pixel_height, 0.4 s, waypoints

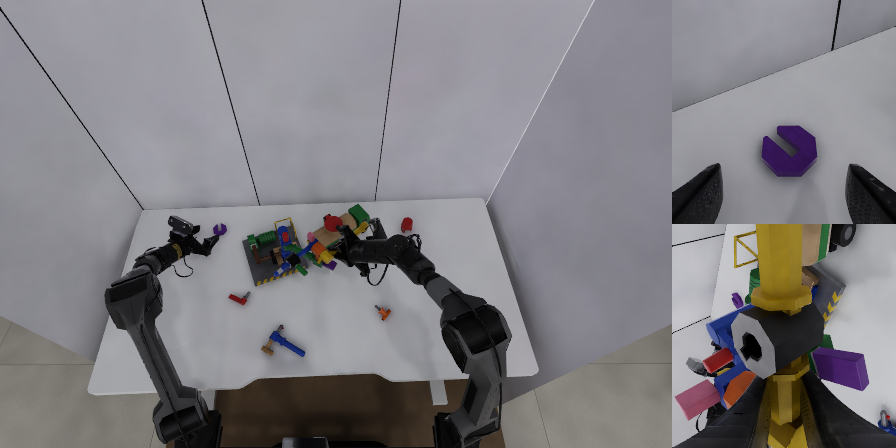R -4 880 508, -68 63 38, 40 75 -52, 16. L -419 1026 656, 40 50 76, 88 2 -48, 69. Camera 1071, 0 83 56, 100 1 0

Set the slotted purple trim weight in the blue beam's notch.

R336251191500500500484 L207235040499501498501
